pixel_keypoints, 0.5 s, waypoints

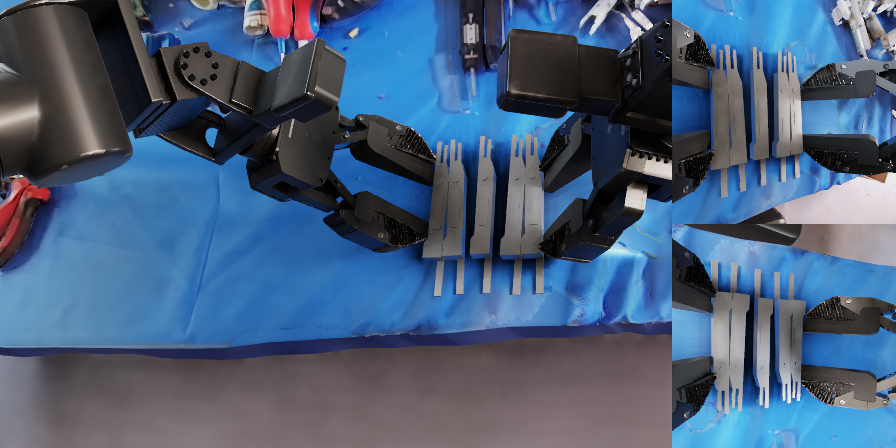R 183 -12 755, -25 36 90, 10 -92 39, 40. L 77 -21 804, 83 33 45, -16 92 -36, 38. Camera 708, -36 -40 -84

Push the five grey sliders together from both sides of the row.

R783390505708533503708430505 L480394498586514497596420499
